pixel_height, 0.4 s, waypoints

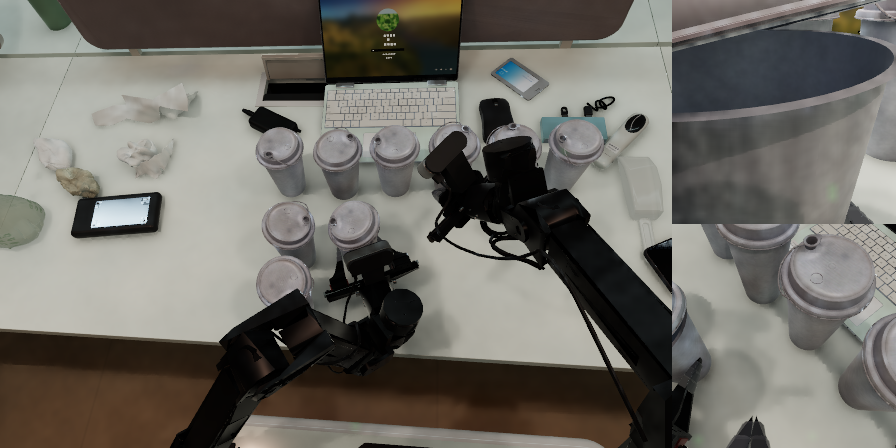R 81 740 428, -54 66 53, 70 1 71, 0. L -57 869 405, -32 8 95, 95 2 31, 69. Camera 930, -10 88 46, 99 11 0

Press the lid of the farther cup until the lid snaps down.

R380205195483484481500 L358246061500500500481
